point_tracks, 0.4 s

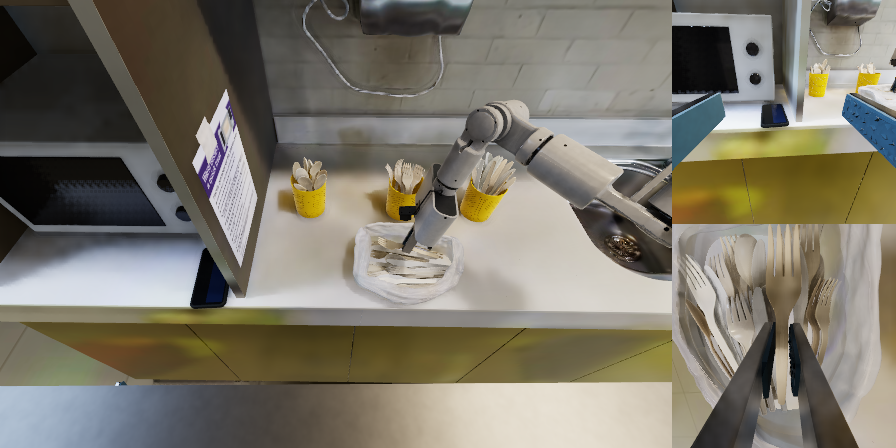R 167 49 744, -23 66 71, 18 -69 70, 10. L -282 262 488, 8 -79 61, 100 6 -5, 94. Base. Head 0 52. Camera 681, 0 -62 -78
0: (430.6, 209.2, 0.658)
1: (407.7, 250.0, 0.733)
2: (408.0, 240.4, 0.754)
10: (110.8, 498.9, 0.415)
11: (187.4, 399.1, 0.485)
12: (115.3, 392.2, 0.491)
base: (0.000, 0.000, 0.000)
head: (0.000, 0.901)

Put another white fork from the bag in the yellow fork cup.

0: (432.0, 205.5, 0.651)
1: (408.7, 246.6, 0.727)
2: (409.0, 237.7, 0.746)
10: (110.7, 498.8, 0.415)
11: (187.4, 399.1, 0.485)
12: (115.3, 392.1, 0.491)
